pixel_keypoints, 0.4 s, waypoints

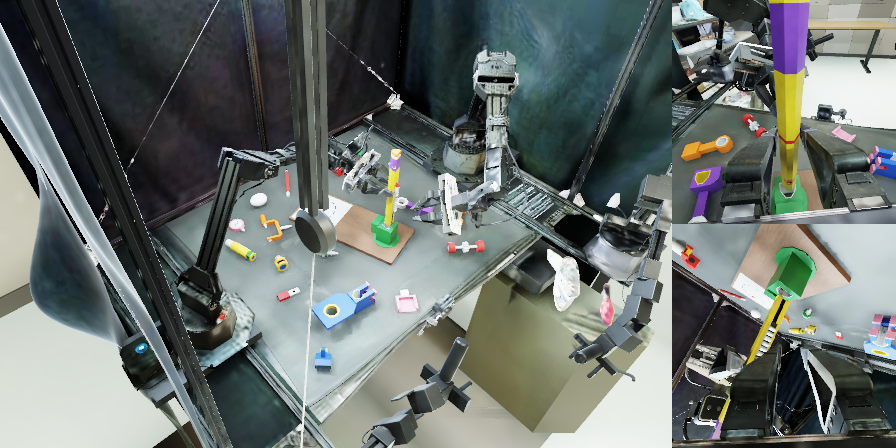R 205 -27 1246, -72 24 66, 0 94 -34, 19. L 144 -86 1248, 83 49 -27, -54 59 -60, 21. Camera 1017, 0 -71 -71

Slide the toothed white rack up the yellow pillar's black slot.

R621465500579474500580495500 L516418502553452508556445498
